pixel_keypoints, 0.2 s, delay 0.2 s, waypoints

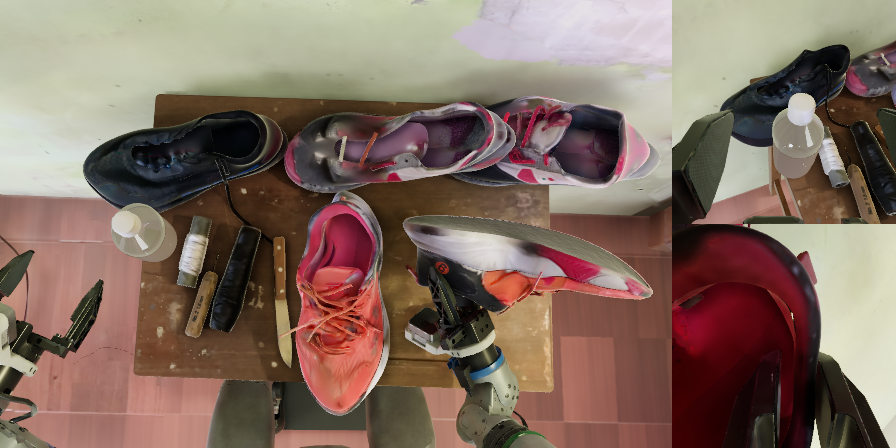R 127 56 754, -41 -89 -18, -71 43 -56, 15. L -294 54 662, 38 -81 45, 92 36 -12, 82. Camera 880, 2 -18 -98

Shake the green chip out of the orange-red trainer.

R640700500607569493598581505 L158730500
